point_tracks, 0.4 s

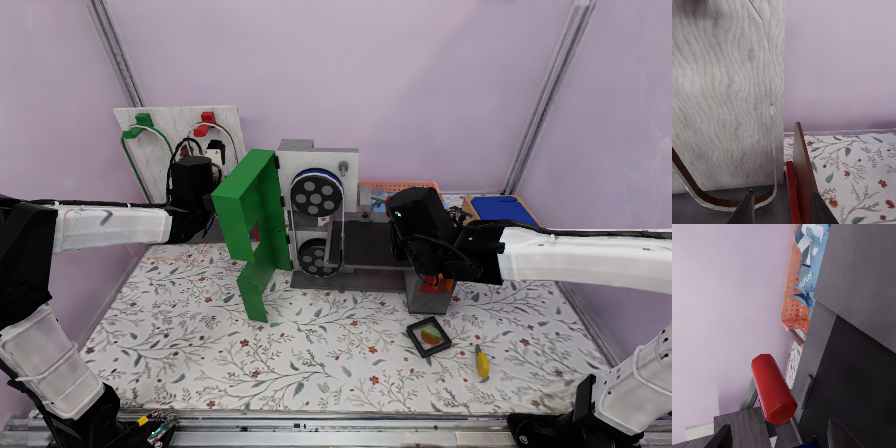R 127 -14 651, -8 -34 94, 18 92 35, 55. L -257 -105 786, 7 -44 89, 100 3 -6, 36. Camera 647, -1 -77 -64
0: (417.4, 240.0, 0.539)
1: (396.5, 199.5, 0.638)
2: (400.7, 233.8, 0.665)
10: (210.8, 199.4, 0.679)
11: (242.4, 181.3, 0.784)
12: (220.1, 180.8, 0.788)

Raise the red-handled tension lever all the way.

0: (410.0, 223.1, 0.562)
1: (390.9, 188.2, 0.661)
2: (396.8, 216.1, 0.685)
10: (210.8, 199.5, 0.679)
11: (242.3, 181.3, 0.784)
12: (220.1, 180.8, 0.788)
